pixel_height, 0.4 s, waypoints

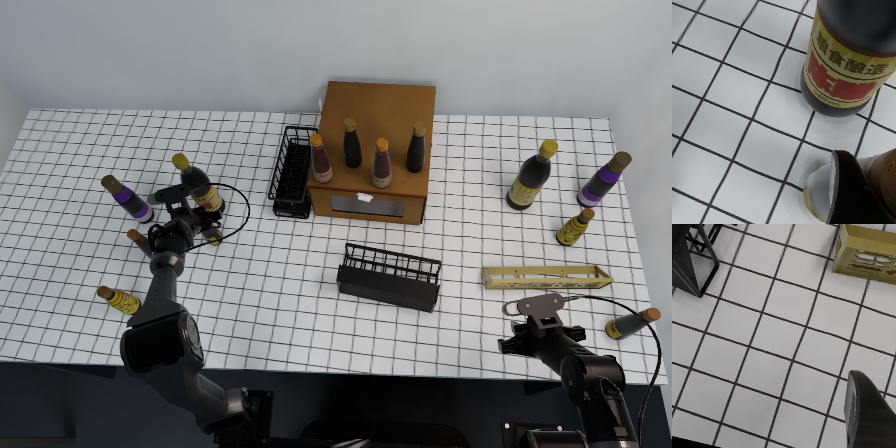R 275 851 182, -9 86 51, 99 1 16, 24. L -423 895 469, -17 77 61, 96 0 27, 24. Camera 1029, -9 90 43, 100 10 0

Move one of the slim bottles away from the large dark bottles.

R523326178500500500501 L194214157501502500476
